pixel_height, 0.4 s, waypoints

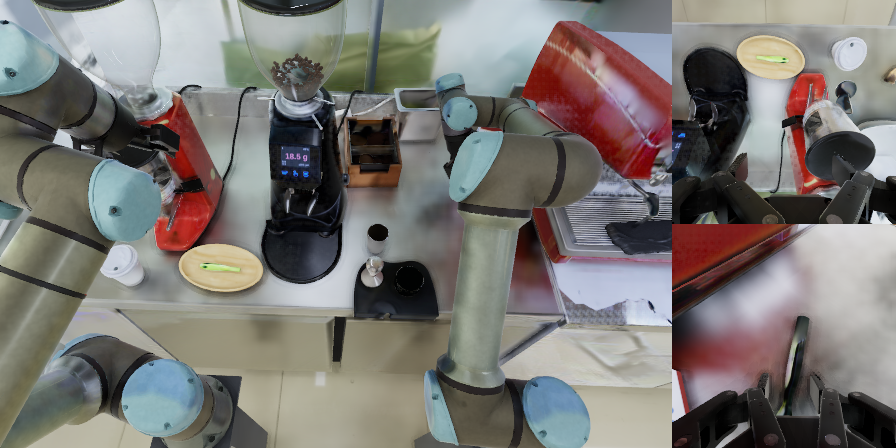R 418 918 773, 33 86 -38, -75 0 -66, 47. L -325 517 496, 1 89 45, -100 0 2, 87. Camera 934, 2 83 55, 100 -2 0

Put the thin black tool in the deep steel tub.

R466182013500500500495
